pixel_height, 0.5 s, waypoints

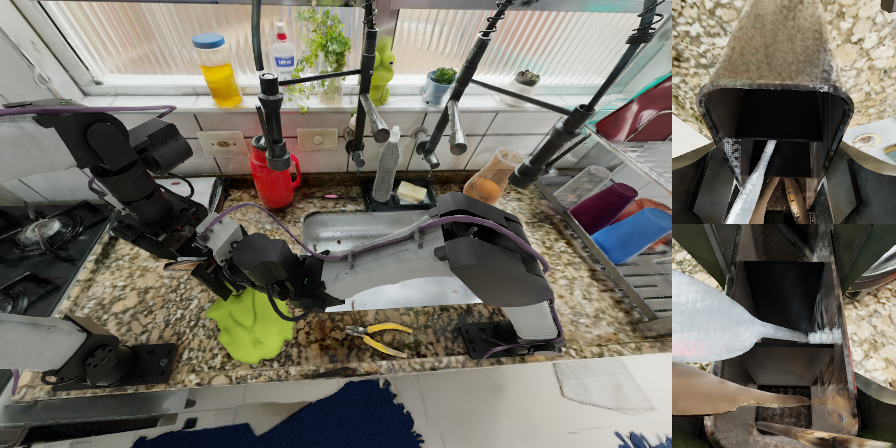R -233 445 232, -89 19 40, 41 -1 91, 63. L -280 413 253, -5 100 1, 41 1 91, 64. Camera 561, 3 79 61, 100 -3 0

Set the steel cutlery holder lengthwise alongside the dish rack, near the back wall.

R219263115500501499459 L189242161500500500522
